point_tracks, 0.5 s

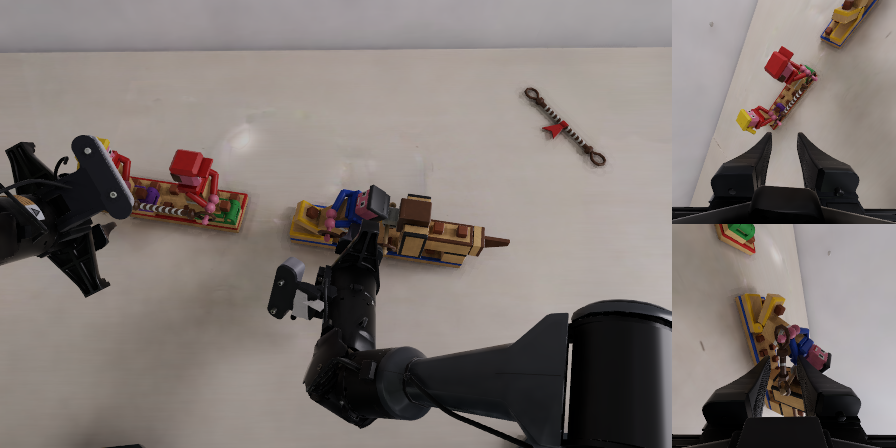R 23 26 666, 7 -56 82, 24 -79 -56, 34. L -275 -13 585, 5 -12 99, 44 90 8, 33. Camera 698, 0 -47 -88
0: (349.5, 308.5, 0.567)
1: (348.3, 259.8, 0.682)
2: (359.1, 227.7, 0.651)
10: (28.1, 225.8, 0.466)
11: (106.9, 233.7, 0.587)
12: (84.9, 192.3, 0.583)

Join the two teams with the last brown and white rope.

0: (349.7, 294.7, 0.521)
1: (351.2, 244.4, 0.635)
2: (360.7, 208.6, 0.603)
10: (28.1, 225.8, 0.466)
11: (107.1, 234.1, 0.588)
12: (84.7, 192.0, 0.583)
